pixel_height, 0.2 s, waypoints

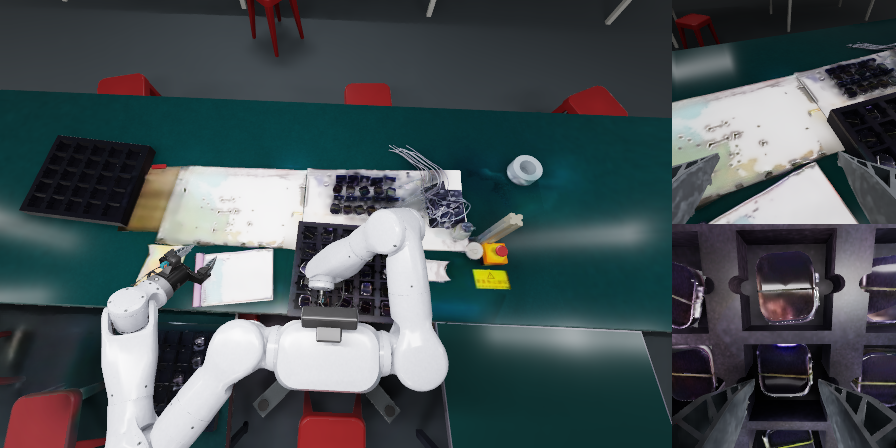R -24 1163 164, 0 100 0, -100 0 9, 44. L -396 915 224, 35 59 73, 91 -3 -41, 83. Camera 1231, 1 94 33, 100 -1 0

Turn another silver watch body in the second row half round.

R326286057500500500499
